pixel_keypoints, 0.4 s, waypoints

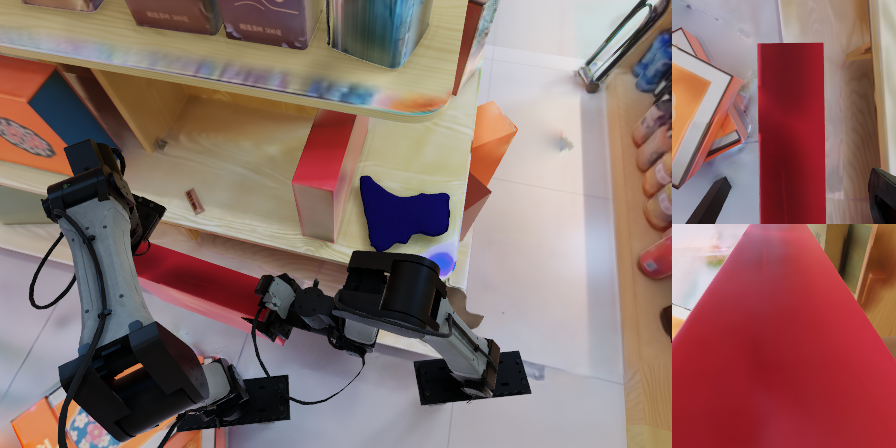R -167 161 863, -89 -15 43, 35 -83 44, 79. L -365 41 733, -30 34 89, 33 -84 43, 98. Camera 1103, -2 -47 -88

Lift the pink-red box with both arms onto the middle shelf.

R467631471407630471420589452 L287499503315492504277581498
